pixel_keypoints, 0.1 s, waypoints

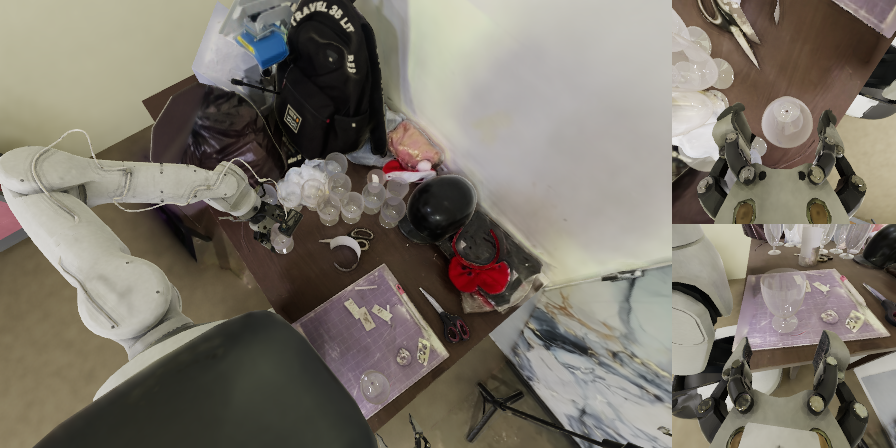R 146 507 798, -44 -73 52, 89 -43 15, 88. L -156 33 927, 45 50 74, -47 84 -28, 93. Camera 997, 0 -33 -95

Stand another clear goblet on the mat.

R585870500538817499577781500 L423489519436546515457495518
